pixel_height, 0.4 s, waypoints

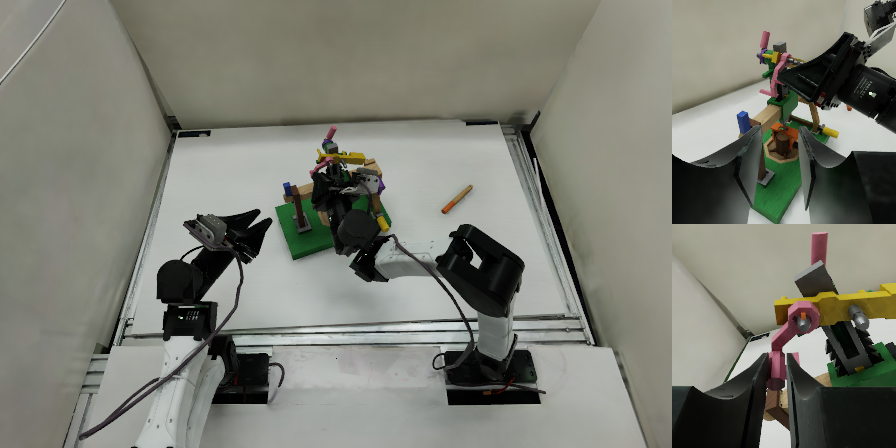R -56 696 563, -22 -22 95, 79 54 30, 14. L -176 660 428, 60 -24 76, 79 -1 -62, 30. Camera 964, -2 85 53, 100 3 0

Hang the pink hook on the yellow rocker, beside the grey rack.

R323179257514499465486 L259218303500500500501
